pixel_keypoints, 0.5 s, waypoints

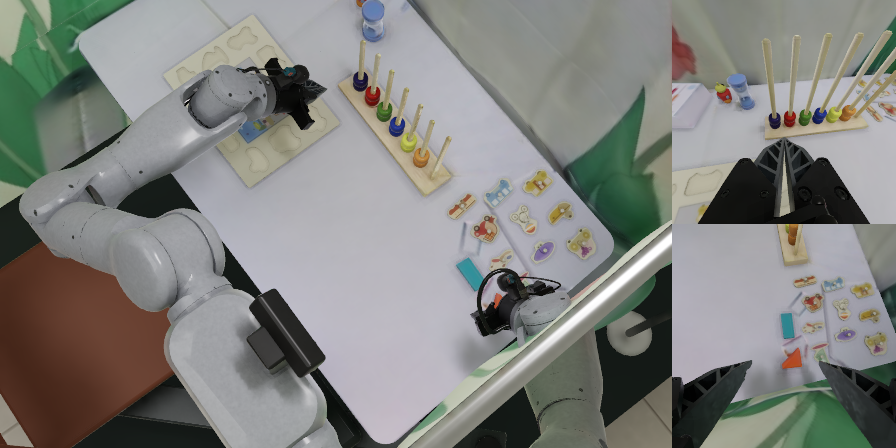R 286 137 1667, -15 -9 98, 90 -43 10, 78. L -28 -242 1759, 65 -17 74, 49 84 -24, 0. Camera 1780, 0 -26 -97

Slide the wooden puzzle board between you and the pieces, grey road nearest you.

R715723469661697470717668469 L463325531500317536493307536
